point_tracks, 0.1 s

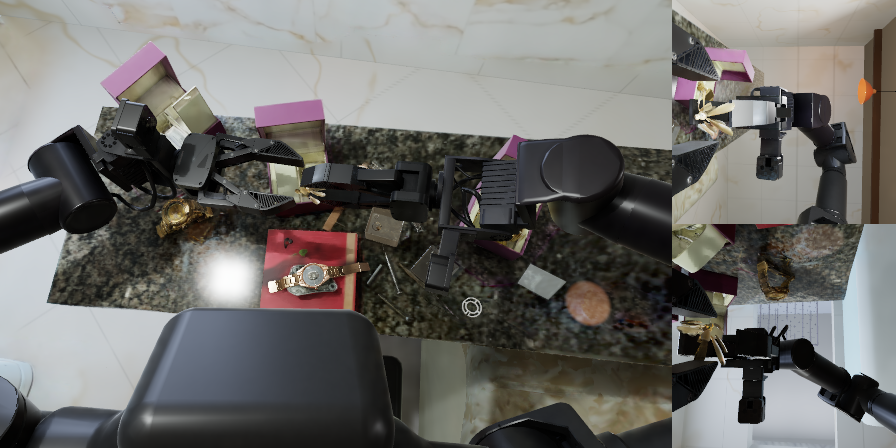R -31 -55 600, -97 -11 23, -18 -32 -93, 40. L -59 -60 603, 98 15 -9, -17 94 -29, 55. Camera 761, -1 -29 -96
0: (399.8, 193.1, 0.572)
1: (318.4, 193.2, 0.628)
2: (308.4, 175.7, 0.572)
10: (211.9, 169.0, 0.614)
11: (288.3, 206.2, 0.592)
12: (299.2, 157.0, 0.614)

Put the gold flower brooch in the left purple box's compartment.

0: (399.8, 193.1, 0.572)
1: (318.0, 192.6, 0.625)
2: (308.8, 176.4, 0.574)
10: (215.1, 169.3, 0.613)
11: (291.5, 207.1, 0.591)
12: (302.6, 157.6, 0.613)
